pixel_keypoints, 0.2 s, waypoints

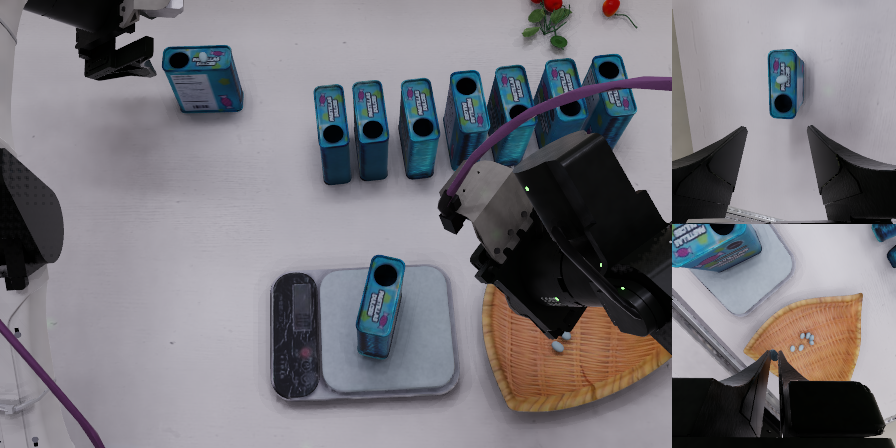R 170 70 720, -34 9 94, 61 -74 29, 9. L -212 -210 876, 66 11 75, 2 99 -16, 70. Camera 855, -4 -39 -92

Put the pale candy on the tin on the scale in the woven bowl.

R801630582714618575728596569 L218176500315279500316174499
